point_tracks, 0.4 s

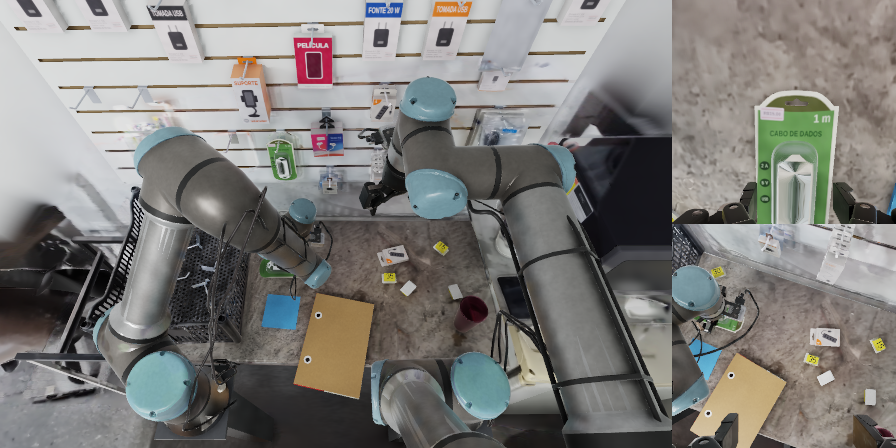R 121 -38 788, -3 45 89, 95 -26 17, 88. L -158 124 1247, -22 53 82, 3 84 -54, 63. Camera 1162, 0 -55 -83
0: (402.3, 174.8, 0.681)
1: (368.4, 212.7, 0.779)
2: (414.1, 200.2, 0.797)
10: (294.7, 243.2, 1.149)
11: (289.6, 271.1, 1.224)
12: (290.6, 249.6, 1.269)

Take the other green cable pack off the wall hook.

0: (402.3, 174.9, 0.682)
1: (368.3, 212.8, 0.780)
2: (414.1, 200.3, 0.798)
10: (294.1, 241.2, 1.140)
11: (290.7, 267.1, 1.225)
12: (290.5, 244.9, 1.263)
